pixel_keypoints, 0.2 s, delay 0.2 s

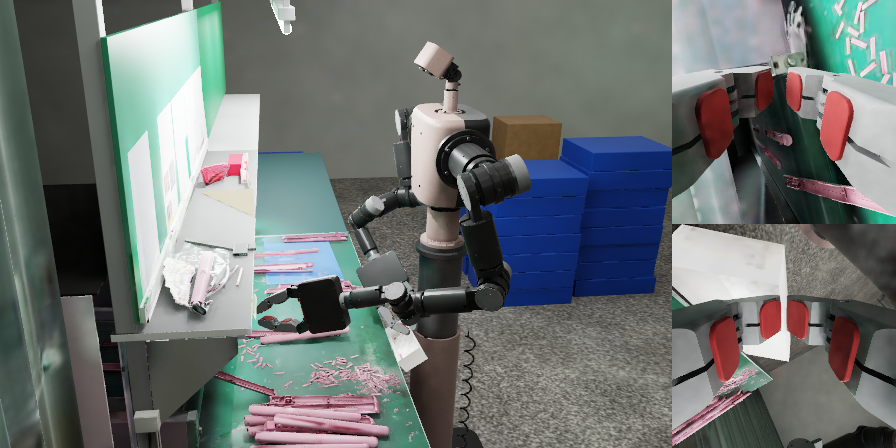R 235 339 2021, 40 83 -38, 87 -47 -11, 9. L -216 260 1842, -89 19 41, 24 97 6, 22. Camera 1027, 0 -94 -34

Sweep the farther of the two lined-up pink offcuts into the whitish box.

R558611500571663500578659500 L465656483431686473425670471
